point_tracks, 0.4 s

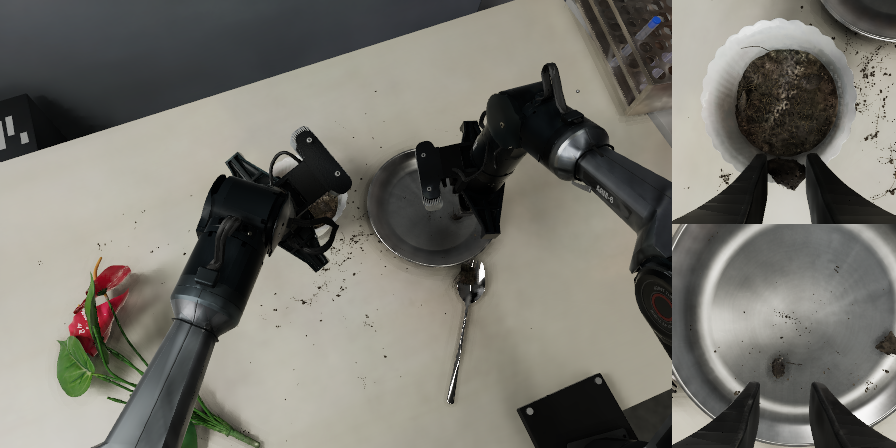R 183 -36 758, -6 36 93, -8 -93 35, 29. L -62 -16 677, 6 -3 100, 64 77 -2, 22. Camera 749, 0 -38 -92
0: (490.9, 160.3, 0.646)
1: (465.9, 215.0, 0.749)
2: (460.3, 184.0, 0.766)
10: (270.9, 211.8, 0.557)
11: (298.4, 224.1, 0.676)
12: (277.8, 199.0, 0.677)

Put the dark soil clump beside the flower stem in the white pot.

0: (492.1, 163.5, 0.650)
1: (467.8, 219.0, 0.752)
2: (462.0, 187.9, 0.771)
10: (288.7, 193.5, 0.574)
11: (313.8, 193.1, 0.692)
12: (303.4, 182.0, 0.692)
